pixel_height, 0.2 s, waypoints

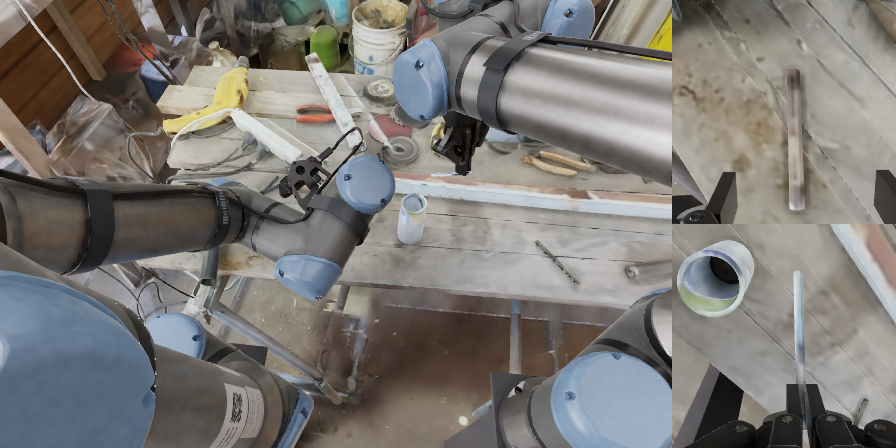R 190 553 480, 14 98 -16, 75 0 66, 5. L -97 668 434, -37 86 35, 68 0 73, 74. Camera 754, -5 83 55, 100 6 0

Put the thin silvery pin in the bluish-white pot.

R444155221478525485495 L309230086500500500501
